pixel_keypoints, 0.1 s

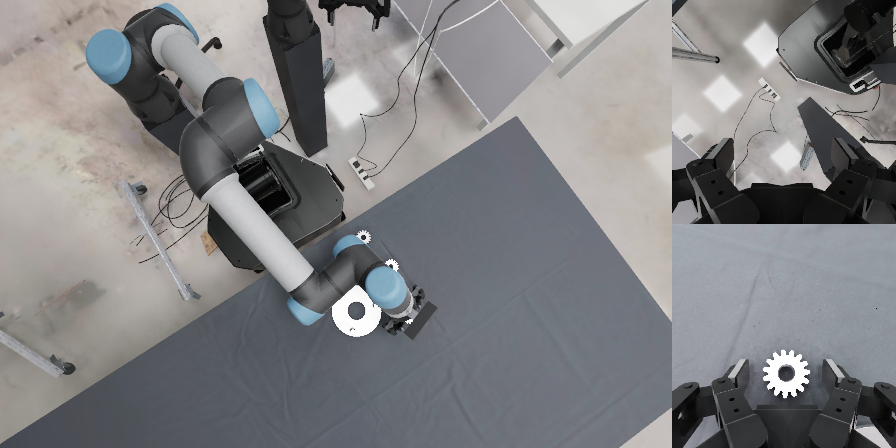R 197 249 866, 35 44 82, -64 75 -13, 65. L 38 -443 704, -1 18 98, -99 -14 2, 85. Camera 926, 0 -17 -99

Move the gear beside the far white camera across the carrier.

R564621503582616503561657502 L521133500
